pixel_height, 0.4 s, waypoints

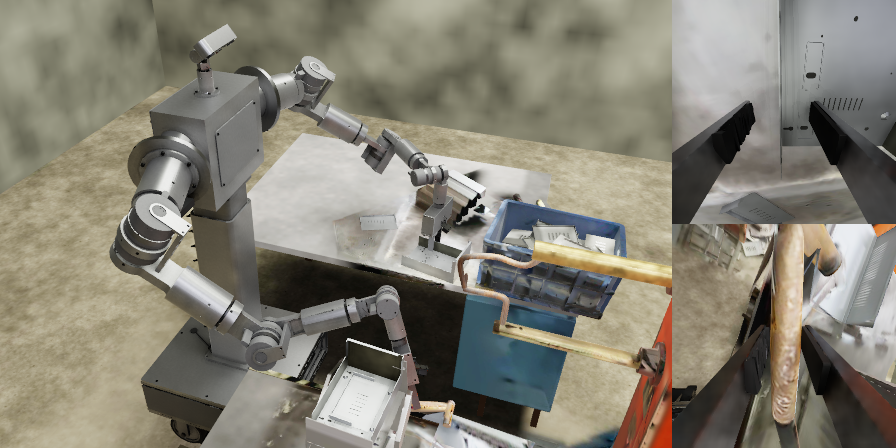R 212 1340 1122, 27 87 -42, -1 -43 -90, 28. L 361 1370 1876, 0 100 0, -53 0 -85, 51. Camera 1404, 0 56 83, 100 0 0

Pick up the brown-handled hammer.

R417396077500500500472 L434243036500500500501
